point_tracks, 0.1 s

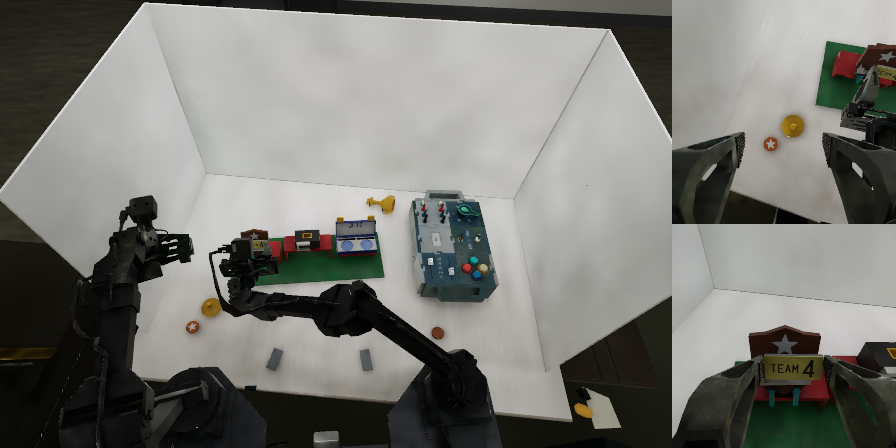R -231 59 1072, -2 -59 81, 100 -4 0, 55. L -385 80 861, -11 24 97, 97 -19 16, 65. Camera 1059, 1 -57 -82
0: (248.2, 273.8, 0.975)
1: (242.2, 245.1, 1.072)
2: (268.4, 244.1, 1.072)
10: (149.5, 250.2, 0.746)
11: (187.8, 255.1, 0.868)
12: (149.3, 262.8, 0.855)

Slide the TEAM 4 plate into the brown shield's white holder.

0: (246.2, 270.7, 0.976)
1: (246.8, 241.0, 1.070)
2: (259.0, 240.8, 1.071)
10: (149.5, 250.1, 0.746)
11: (187.7, 255.1, 0.868)
12: (149.3, 262.8, 0.854)
